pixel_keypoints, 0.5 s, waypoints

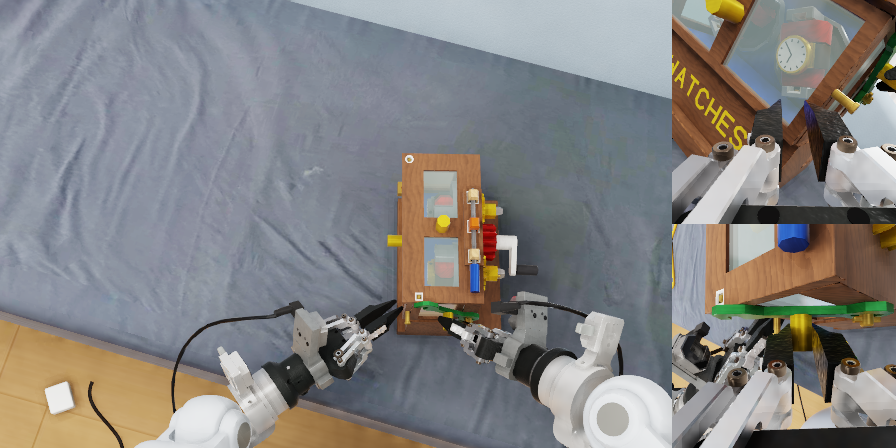R 143 126 1284, -59 -27 76, 73 22 64, 13. L 77 113 1339, 82 -53 19, 50 51 -70, 15. Camera 1417, 0 -32 -95

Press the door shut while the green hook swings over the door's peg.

R660697495598648509615650502 L483700500565639499549613501
